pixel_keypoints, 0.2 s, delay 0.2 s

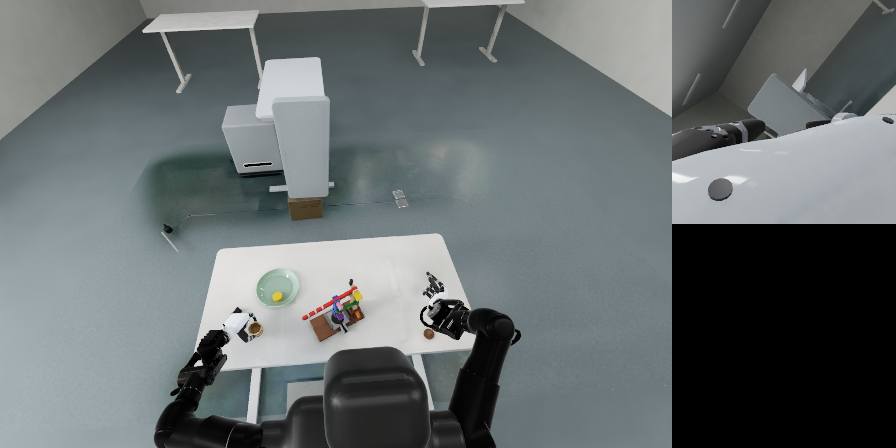R 378 202 1168, -10 -84 53, 59 38 71, 29, tips -27 116 186, -32 170 207, -38 125 157, -59 130 148, -79 136 140. L -337 432 1190, 52 53 67, -5 -76 64, 55, tips 9 104 197, 10 191 202, 23 127 151, 45 133 146, 66 138 140. Camera 1238, -2 -65 -76

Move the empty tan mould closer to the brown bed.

R601618500591571496596577504t500501500l500500500 L410642505432654486430665510t500500500i500500500
